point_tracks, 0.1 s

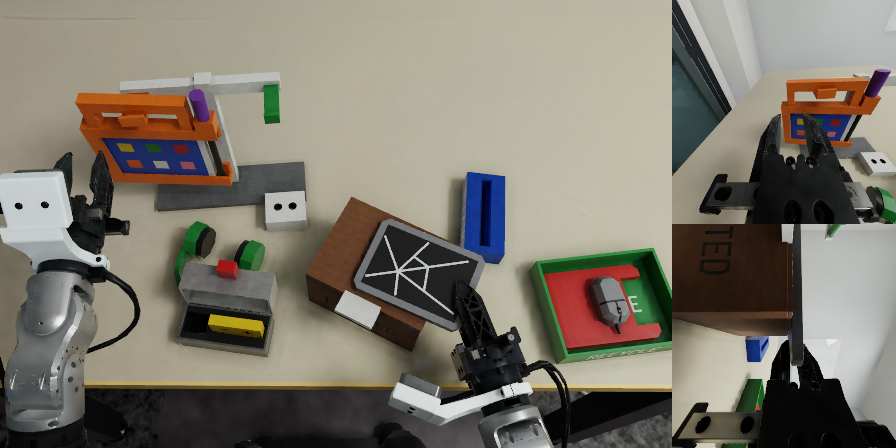R 136 73 622, -25 -86 45, 0 -46 -89, 8. L -259 -64 588, -7 -88 46, 100 -6 4, 28. Camera 677, 0 -46 -89
0: (504.2, 401.9, 0.569)
1: (459.2, 296.1, 0.635)
2: (464.1, 286.9, 0.610)
10: (67.1, 269.5, 0.533)
11: (107.7, 160.5, 0.589)
12: (60.2, 163.3, 0.588)

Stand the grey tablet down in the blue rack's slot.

0: (504.4, 401.7, 0.569)
1: (459.9, 294.7, 0.631)
2: (463.5, 288.1, 0.613)
10: (67.0, 269.4, 0.533)
11: (108.3, 160.5, 0.589)
12: (59.6, 163.4, 0.588)
